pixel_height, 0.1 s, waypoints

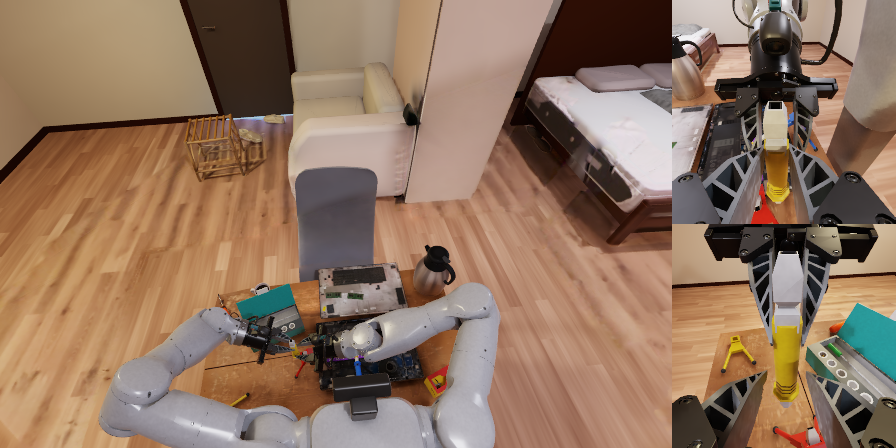R -157 1024 355, -88 46 8, 9 1 100, 31. L -173 992 357, 89 45 -9, -9 -1 -100, 18. Camera 1251, -3 75 66, 100 3 0

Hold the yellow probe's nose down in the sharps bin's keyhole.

R296351228501500500501 L292347258500501500482
